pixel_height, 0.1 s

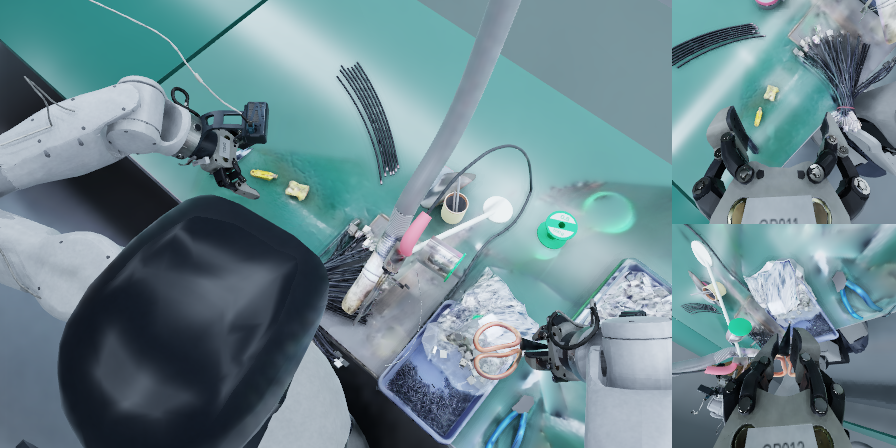R 310 899 216, -12 94 31, 7 32 -94, 15. L -139 927 540, 68 73 3, 2 2 -100, 104. Camera 1094, 0 91 42, 100 0 0

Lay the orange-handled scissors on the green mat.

R535333206504507502494 L269172184501511500501
